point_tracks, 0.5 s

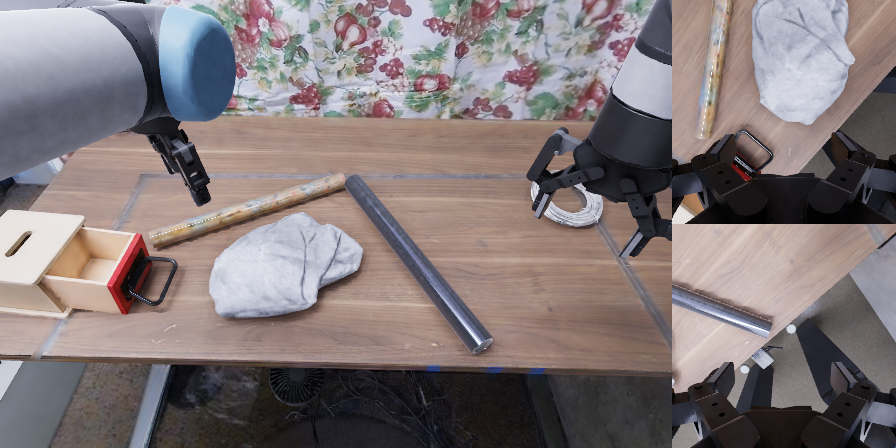R 275 6 447, 0 72 69, 74 47 -49, 85. L -211 -59 571, 7 67 74, 63 55 -55, 85. Camera 621, 0 -69 -72
0: (638.6, 135.3, 0.363)
1: (536.0, 208.0, 0.472)
2: (633.5, 252.8, 0.421)
10: (153.9, 109.1, 0.482)
11: (204.8, 202.0, 0.542)
12: (173.2, 165.9, 0.600)

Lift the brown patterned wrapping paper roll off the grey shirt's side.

0: (638.5, 135.5, 0.364)
1: (535.9, 208.1, 0.472)
2: (633.4, 253.0, 0.421)
10: (174.9, 147.4, 0.679)
11: (212.3, 211.8, 0.739)
12: (198.0, 179.7, 0.804)
